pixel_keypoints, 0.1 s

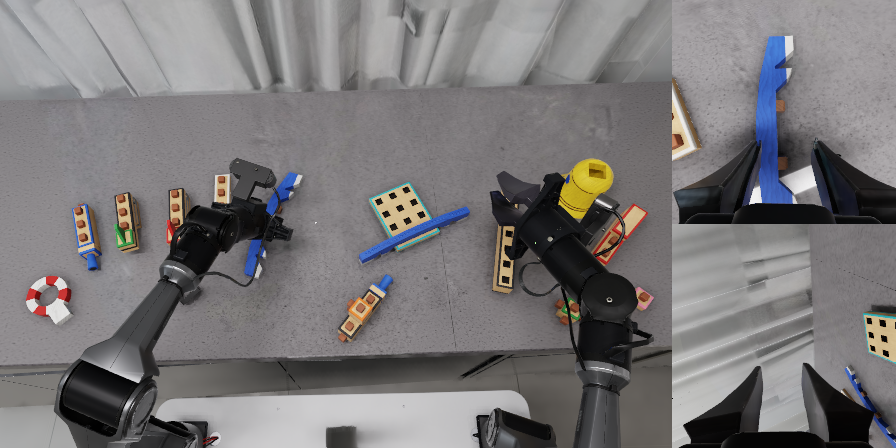R 255 -57 727, -37 -67 64, -11 72 69, 31. L -135 -7 918, 22 -5 97, 92 33 -20, 42. Camera 888, -2 -42 -91

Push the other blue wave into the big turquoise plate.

R715525500669424498657466502 L403499517443502517412487516
